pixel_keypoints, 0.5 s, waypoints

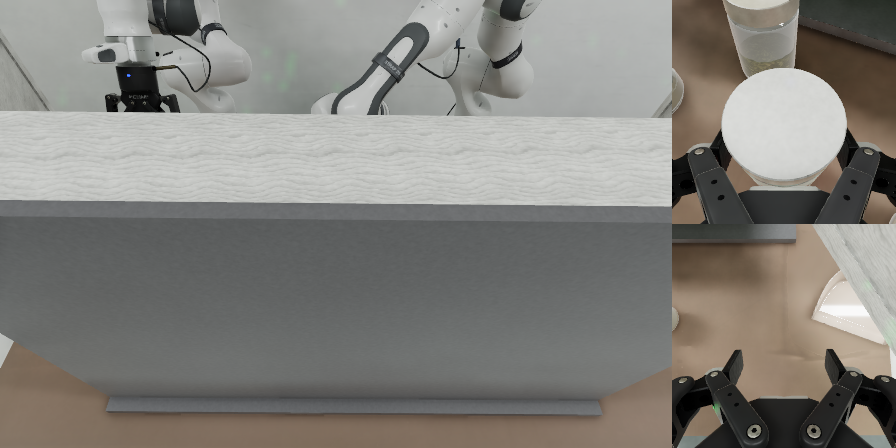R -417 -182 893, -1 91 42, -100 -1 -1, 87. L 87 26 978, 34 94 5, -90 34 -27, 76. Camera 879, 1 -60 -80

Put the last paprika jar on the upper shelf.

R305296500340380500291379500 L543395310544486314569477300
